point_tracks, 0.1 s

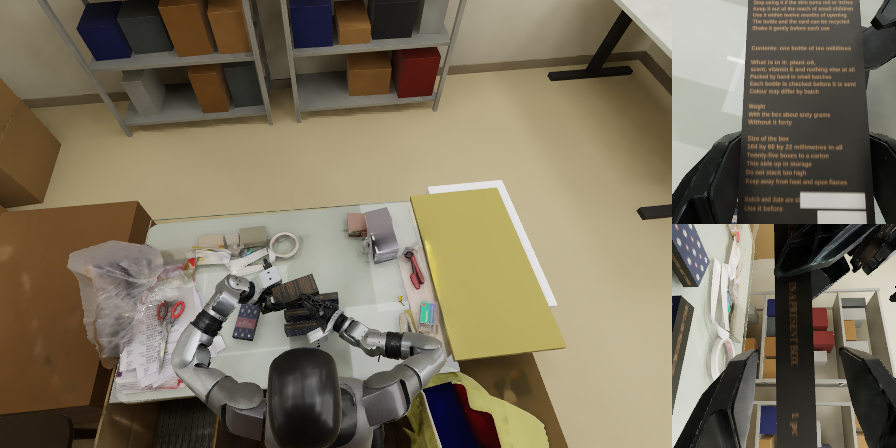R -87 210 1011, -82 -44 35, -4 -58 -81, 46. L -154 202 1025, 63 28 73, 34 74 -58, 61. Camera 1124, -2 -54 -84
0: (340.4, 323.9, 0.968)
1: (305.4, 305.3, 1.038)
2: (302.8, 295.4, 0.984)
10: (246.0, 289.8, 0.938)
11: (284.3, 309.2, 1.002)
12: (277.1, 284.3, 1.048)

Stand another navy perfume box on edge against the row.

0: (336.3, 319.5, 0.976)
1: (302.3, 300.9, 1.046)
2: (299.5, 291.4, 0.996)
10: (246.0, 289.9, 0.937)
11: (283.8, 306.9, 1.006)
12: (277.7, 286.3, 1.044)
